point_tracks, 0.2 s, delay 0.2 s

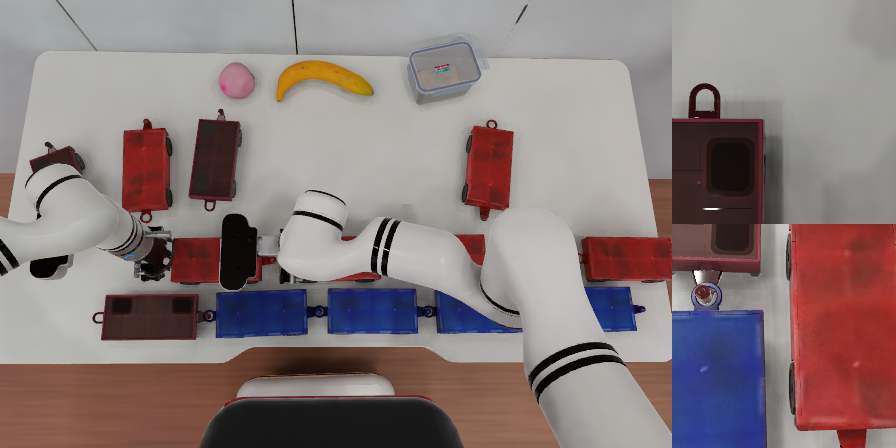R -88 60 830, -21 17 96, -2 -99 17, 21. L -291 61 819, -3 26 96, -2 -96 26, 21. Camera 858, 3 -26 -97
0: (292.7, 251.3, 0.714)
1: (284.2, 271.4, 0.827)
2: (284.2, 247.5, 0.833)
10: (137.3, 244.6, 0.704)
11: (164.1, 248.5, 0.825)
12: (162.3, 272.3, 0.814)

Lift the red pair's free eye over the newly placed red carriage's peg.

0: (292.3, 250.1, 0.707)
1: (283.6, 264.5, 0.820)
2: (283.7, 252.7, 0.824)
10: (137.3, 244.5, 0.704)
11: (163.6, 254.5, 0.822)
12: (162.7, 266.2, 0.817)
